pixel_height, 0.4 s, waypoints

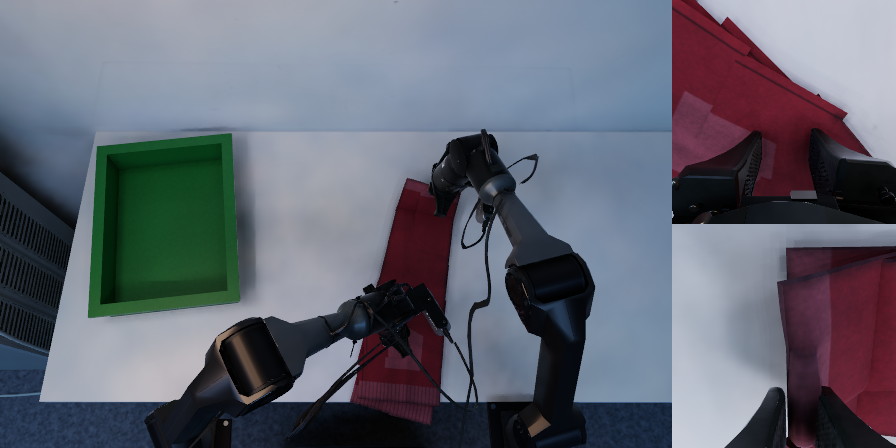R 205 990 457, -9 98 17, -21 15 -97, 11. L 97 1043 189, 4 100 3, -48 -1 88, 33. Camera 1063, 0 93 36, 100 0 0

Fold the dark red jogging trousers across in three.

R436191048496501499489 L385327015499499501501
